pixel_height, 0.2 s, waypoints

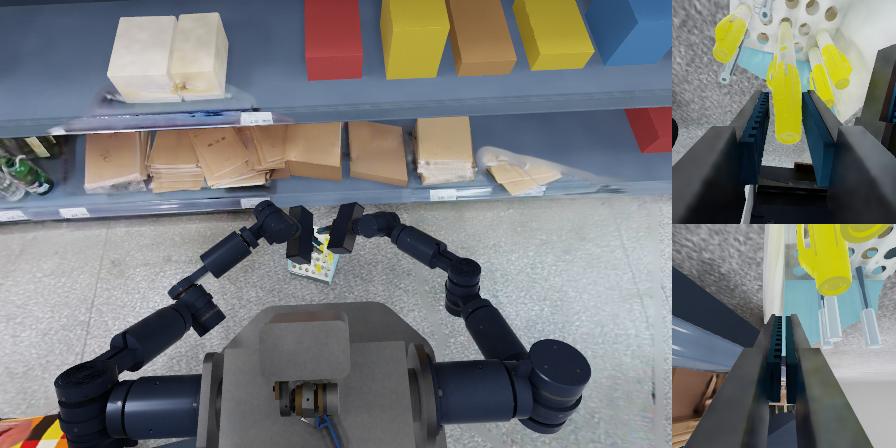R -76 1285 523, -69 70 20, -29 0 -96, 3. L -77 1245 448, 41 91 -1, 2 0 100, 19. Camera 1445, -2 92 39, 100 2 0

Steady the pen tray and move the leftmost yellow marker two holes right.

R321231160500500500497 L319249191500500500497
